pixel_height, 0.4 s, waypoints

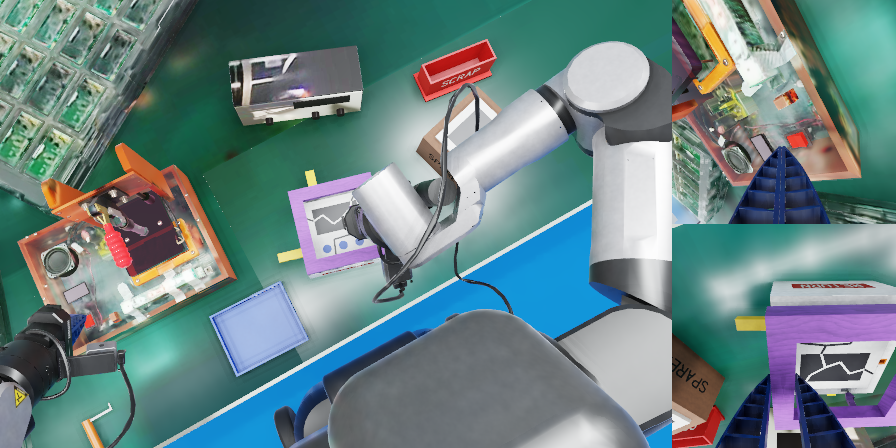R 68 937 169, -4 99 16, -97 0 -24, 22. L -438 944 -12, 2 91 42, -4 42 -91, 0. Camera 1071, 0 99 16, 100 0 0

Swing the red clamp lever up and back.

R407178170495547500478 L078320128500500500500
